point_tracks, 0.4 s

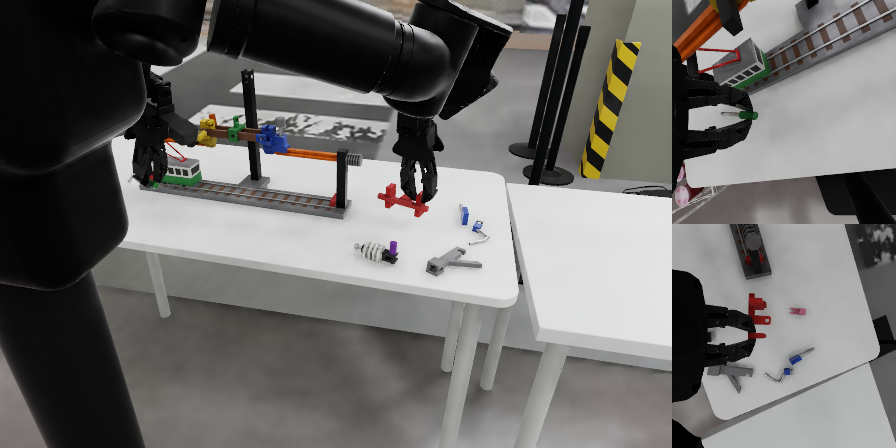R 180 -60 1026, 13 73 68, 84 29 -47, 12. L -447 -104 1146, -21 75 63, -58 43 -70, 15. Camera 559, 1 -86 -50
0: (418.7, 150.6, 0.945)
1: (412.5, 194.6, 1.034)
2: (425.9, 198.4, 1.019)
10: (149.4, 138.1, 1.070)
11: (145.2, 183.6, 1.133)
12: (157.6, 178.3, 1.158)

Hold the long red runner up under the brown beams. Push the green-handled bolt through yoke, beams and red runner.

0: (366.1, 153.9, 0.941)
1: (362.3, 198.2, 1.028)
2: (371.3, 199.4, 1.023)
10: (125.8, 129.5, 0.968)
11: (137.0, 175.1, 1.053)
12: (145.7, 171.6, 1.062)
